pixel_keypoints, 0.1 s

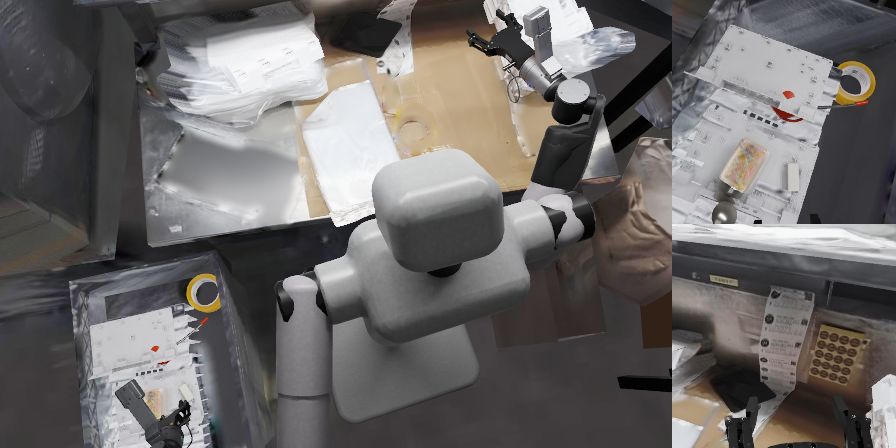R 321 -427 1221, -52 -73 44, 84 -53 12, 70. L -383 441 1339, -22 -6 97, 80 -58 15, 45. Camera 1357, 0 -24 -97

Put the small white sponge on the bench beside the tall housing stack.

L340797535353759532333781533
